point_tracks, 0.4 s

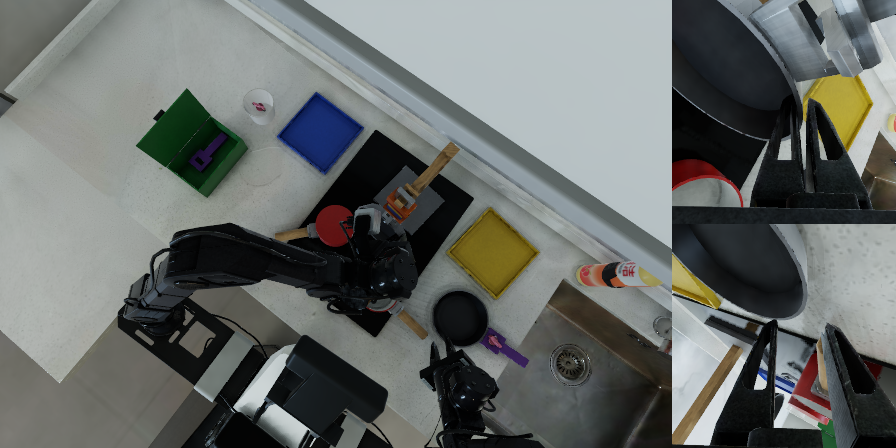R 231 268 809, 7 -46 88, -74 57 36, 26. L 128 26 733, 52 -45 72, 79 -7 -61, 3. Camera 900, 0 -17 -99
0: (451.8, 392.3, 0.703)
1: (449.5, 340.4, 0.800)
2: (431.8, 349.8, 0.817)
10: (372.8, 269.8, 0.646)
11: (404.9, 236.9, 0.726)
12: (394.5, 237.5, 0.740)

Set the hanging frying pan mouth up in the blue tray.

0: (451.8, 392.3, 0.703)
1: (449.4, 340.4, 0.800)
2: (431.9, 349.7, 0.817)
10: (373.1, 269.8, 0.643)
11: (405.3, 236.2, 0.722)
12: (396.5, 236.8, 0.735)
